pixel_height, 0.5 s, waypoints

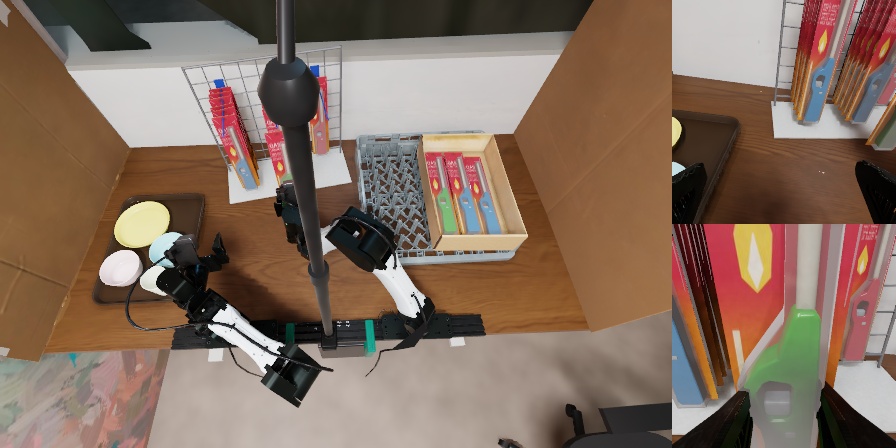R -158 813 602, -20 -2 98, 98 0 20, 36. L -372 776 393, -10 13 99, 99 -12 11, 91. Camera 976, -1 87 49, 100 1 0

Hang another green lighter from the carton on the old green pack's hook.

R289182166500500500464 L203240200500500500500
